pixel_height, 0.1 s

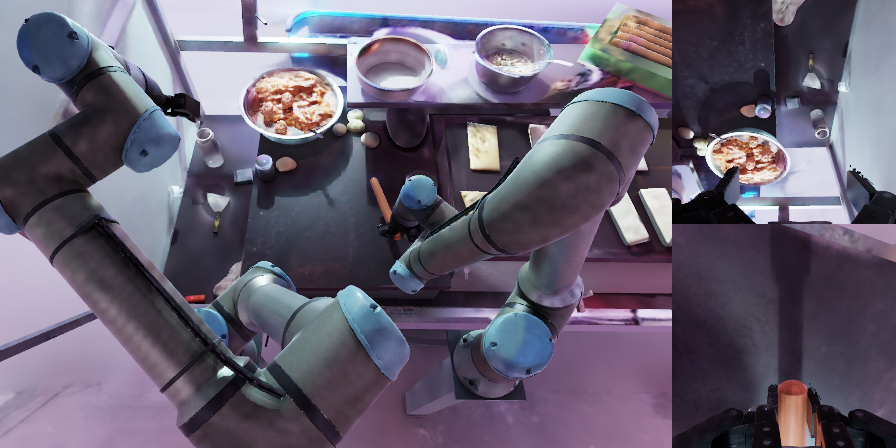R 165 1036 548, -5 98 18, -96 0 -27, 24. L -326 556 553, -1 86 51, -100 -3 2, 88. Camera 1289, -1 87 49, 100 1 0

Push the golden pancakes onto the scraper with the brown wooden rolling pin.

R409230298500504500477
